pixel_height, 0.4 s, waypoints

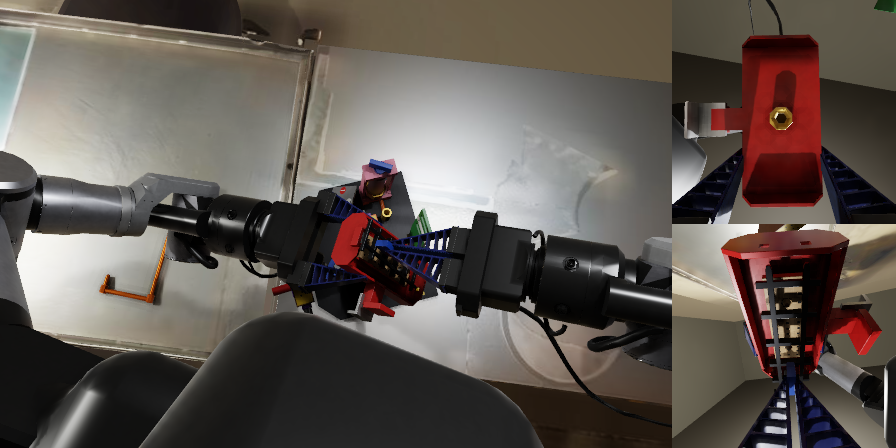R 70 586 117, -90 37 23, -30 -12 -95, 8. L 40 621 122, 92 -31 -25, 30 12 95, 70. Camera 973, 0 97 25, 100 0 0

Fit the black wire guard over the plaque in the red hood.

R395250383499500498492 L368251353500500500460
